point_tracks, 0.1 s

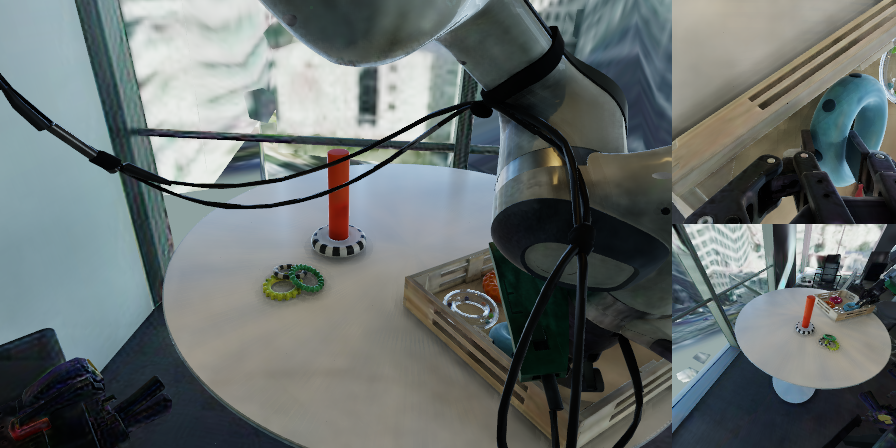R 254 159 559, -2 57 82, 0 -82 57, 29. Camera 458, 0 -88 -48
0: (587.7, 313.0, 0.460)
1: (546.9, 372.5, 0.545)
2: (536.7, 333.2, 0.573)

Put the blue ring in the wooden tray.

0: (592.3, 306.4, 0.463)
1: (549.0, 351.9, 0.559)
2: (545.3, 336.1, 0.569)
